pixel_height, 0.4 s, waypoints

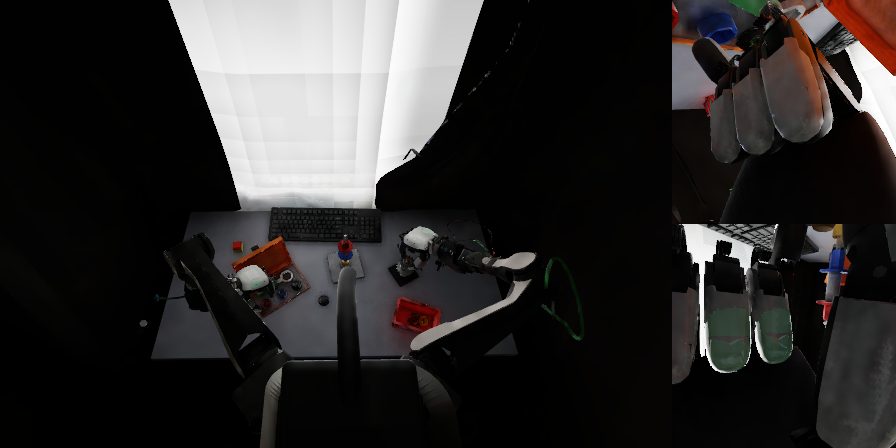R 252 1075 558, -60 74 -29, 45 1 -89, 29, tips 37 97 76, 40 45 84, 18 74 8, 34 71 -5, 48 69 -18. L -247 1133 431, 51 75 -43, 65 0 76, 43, tips 28 -103 90, 32 -38 97, 16 -73 20, 28 -76 2, 48 -71 -4. Camera 1170, 0 83 55, 100 0 0

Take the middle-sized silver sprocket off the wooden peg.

R409259114500500499488t500500500i500500500 L265302032500484500506t500500500i500500500
